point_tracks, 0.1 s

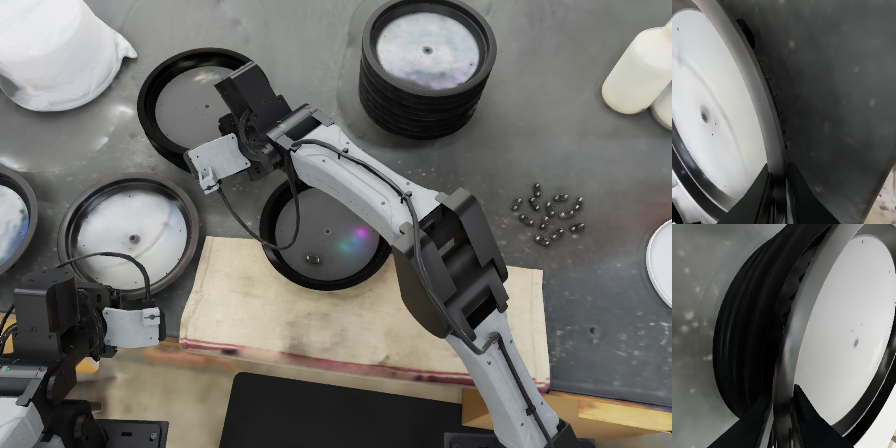R -152 -130 879, -43 -12 89, -43 -84 -32, 10. L -332 110 836, 3 -27 96, -4 96 27, 10. Camera 840, 2 -42 -91
0: (263.5, 140.5, 0.772)
1: (244.2, 150.0, 0.884)
2: (234.9, 132.9, 0.874)
10: (75.9, 334.3, 0.720)
11: (114.8, 306.4, 0.840)
12: (113.4, 288.0, 0.832)

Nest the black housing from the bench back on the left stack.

0: (264.2, 139.1, 0.772)
1: (243.3, 145.8, 0.883)
2: (237.2, 134.5, 0.876)
10: (70.6, 326.6, 0.704)
11: (109.8, 294.6, 0.822)
12: (108.7, 282.0, 0.816)
